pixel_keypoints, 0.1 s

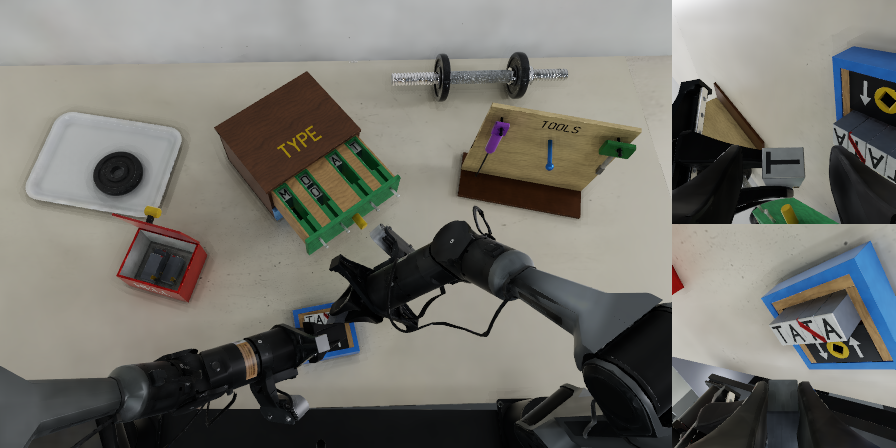R 11 132 762, -67 44 59, 72 60 36, 16. L -15 164 744, 75 -12 65, -61 24 76, 49. Camera 865, 1 -38 -92

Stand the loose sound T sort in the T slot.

R566585500503623504512634496 L420698500478665494501660502
